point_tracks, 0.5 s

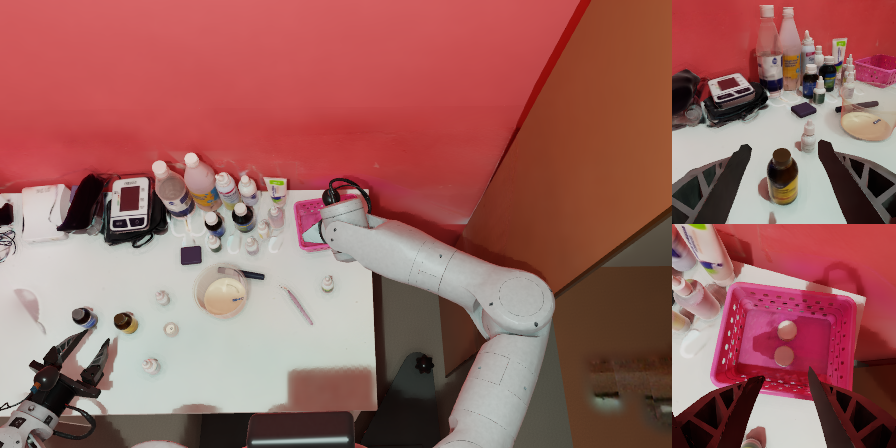R -7 4 1275, -11 -1 99, 96 -27 10, 39. L -493 232 1172, 34 -71 62, 93 33 -13, 55. Camera 1310, 1 -38 -92
0: (339.0, 227.0, 1.156)
1: (320.0, 229.6, 1.272)
2: (345.4, 222.5, 1.278)
10: (56.0, 389.9, 1.097)
11: (110.2, 344.4, 1.167)
12: (77.8, 331.2, 1.177)

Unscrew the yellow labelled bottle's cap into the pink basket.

0: (338.5, 226.0, 1.150)
1: (319.2, 228.7, 1.266)
2: (345.0, 221.4, 1.273)
10: (56.0, 390.0, 1.097)
11: (110.4, 344.5, 1.167)
12: (77.7, 331.1, 1.177)
